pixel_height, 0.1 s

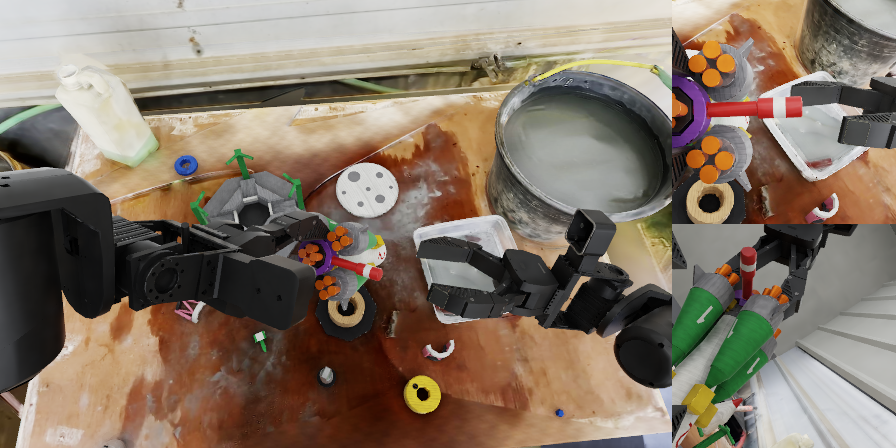R 115 566 207, -99 -13 9, 1 54 84, 90. L -26 508 204, 51 76 40, -22 56 -80, 48. Camera 761, 0 90 44, 100 0 0

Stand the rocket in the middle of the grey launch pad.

R420269195500500500501 L309258250514506488456
